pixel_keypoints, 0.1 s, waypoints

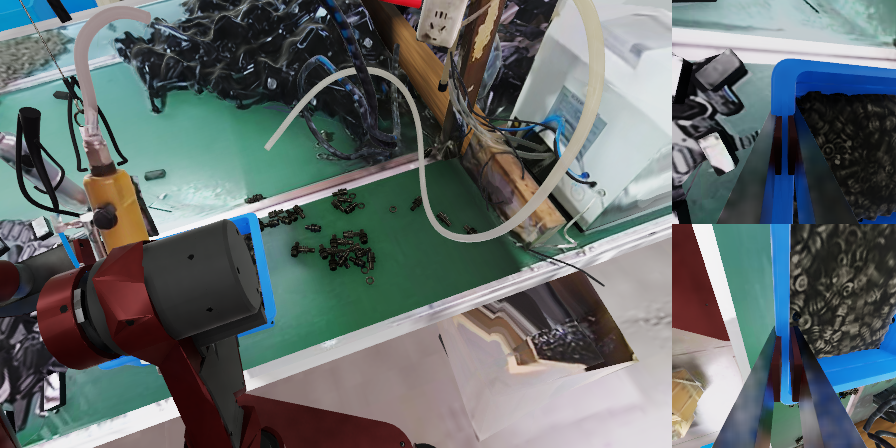R -138 138 484, 2 29 96, -27 -92 29, 5. L -338 82 548, 13 12 98, 93 -36 -8, 3. Camera 543, -9 -52 -85

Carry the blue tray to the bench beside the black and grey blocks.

R368649518404689501396620525 L211587511300572506265594511
